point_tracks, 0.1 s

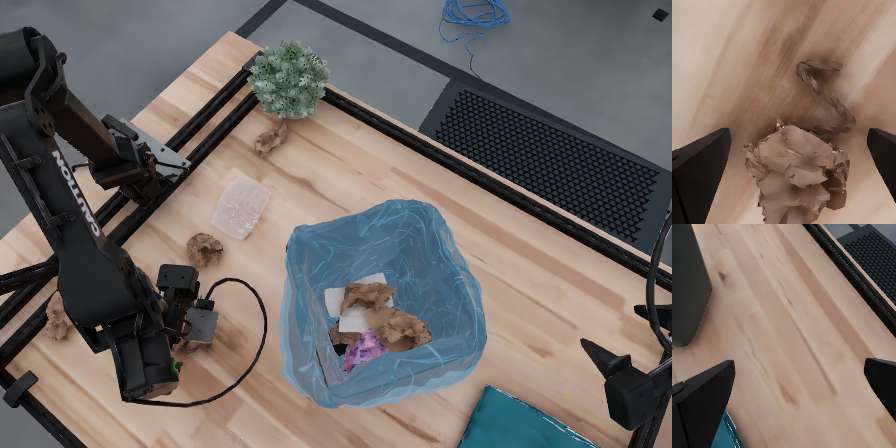R 331 125 505, -31 -24 92, 88 -43 18, 79. L -244 177 681, 2 42 91, -8 91 -41, 79. Camera 710, -1 -41 -91
0: (737.4, 391.2, 0.394)
1: (585.3, 350.7, 0.496)
2: (649.7, 310.4, 0.514)
10: (150.7, 319.3, 0.572)
11: (174.7, 368.2, 0.661)
12: (189.2, 304.8, 0.702)

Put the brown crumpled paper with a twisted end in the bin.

0: (737.4, 391.1, 0.394)
1: (585.0, 350.8, 0.496)
2: (649.7, 310.4, 0.514)
10: (150.7, 319.3, 0.572)
11: (174.6, 368.4, 0.661)
12: (189.2, 304.6, 0.702)
